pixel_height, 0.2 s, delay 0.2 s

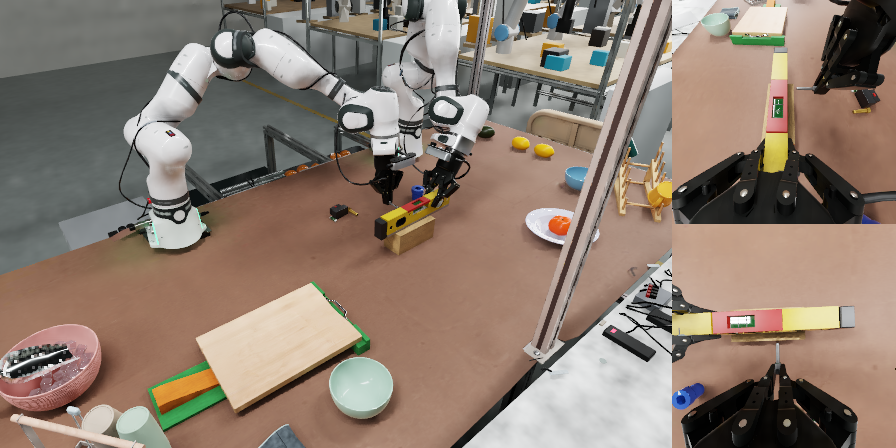R 157 727 1248, 8 99 -11, -79 -1 -61, 10. L 297 740 1255, -44 82 -36, -62 2 78, 33. Camera 857, -1 55 84, 100 1 0

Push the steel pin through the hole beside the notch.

R390201130499498499490 L430202117500500500467
